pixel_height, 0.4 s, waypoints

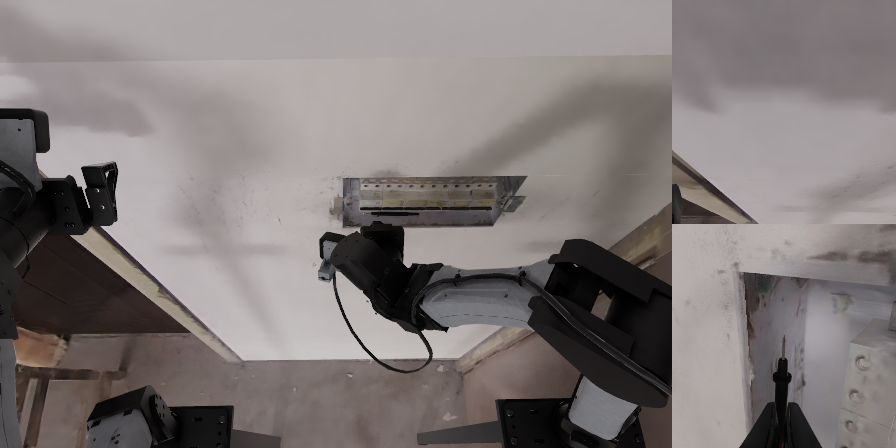R 67 753 344, -4 55 83, -2 -83 55, 6. L -319 481 295, -2 54 84, 100 1 1, 98. Camera 790, -1 91 42, 100 1 0

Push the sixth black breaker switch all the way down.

R416235061515504498494 L067172309500500500500
